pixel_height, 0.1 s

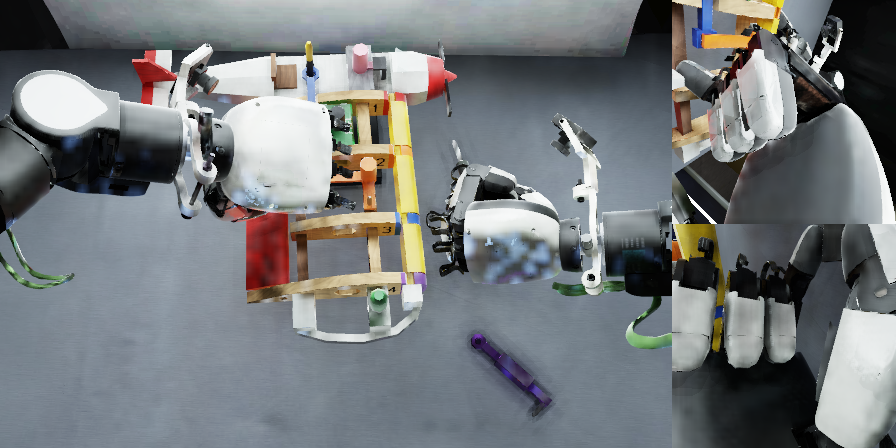R 149 699 373, -15 85 50, 97 4 22, 14, tips 38 91 68, 40 52 73, 25 72 4, 40 72 -9, 54 69 -26. L -54 626 328, 5 97 -24, 100 -3 6, 13, tips 31 -88 67, 31 -50 67, 17 -69 6, 31 -69 -8, 46 -70 -20. Camera 745, 0 90 44, 100 0 0

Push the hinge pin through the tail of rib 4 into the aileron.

R496199094509505494486t500500500 L279201118500500500487i500500500
